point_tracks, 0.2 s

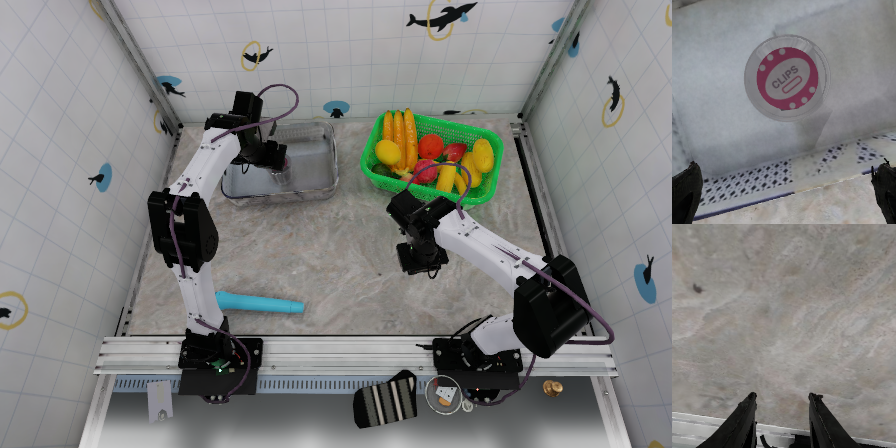R 194 107 924, 6 49 87, 98 -18 4, 28. L -188 -168 1035, 13 12 99, 98 15 -14, 92. Camera 971, -5 -48 -87
0: (424.5, 246.6, 0.819)
1: (407.6, 270.5, 0.923)
2: (427.0, 266.8, 0.924)
10: (250.2, 147.2, 0.917)
11: (285.6, 163.9, 1.027)
12: (245.9, 158.5, 1.043)

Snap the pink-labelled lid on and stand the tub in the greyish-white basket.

0: (424.5, 246.6, 0.819)
1: (407.5, 270.6, 0.923)
2: (427.2, 266.8, 0.924)
10: (246.3, 145.0, 0.896)
11: (283.4, 161.7, 1.006)
12: (242.9, 156.4, 1.023)
